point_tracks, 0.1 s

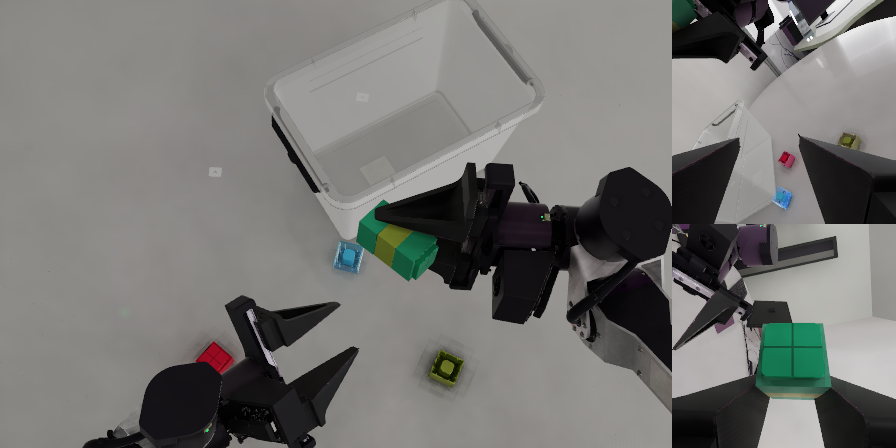R 43 1 672, -100 -6 -4, 7 -56 -82, 31. L 2 106 761, 77 -46 45, 34 88 33, 50. Camera 946, 0 -40 -92
0: (524.0, 234.5, 0.677)
1: (382.4, 242.0, 0.693)
2: (389.5, 208.5, 0.651)
10: (235.6, 401.8, 0.707)
11: (349.7, 362.4, 0.772)
12: (325.3, 301.9, 0.749)

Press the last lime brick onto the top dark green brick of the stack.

0: (524.0, 234.6, 0.677)
1: (384.5, 232.2, 0.680)
2: (387.3, 219.1, 0.664)
10: (256.2, 421.0, 0.721)
11: (362.3, 378.8, 0.792)
12: (333.5, 319.4, 0.777)
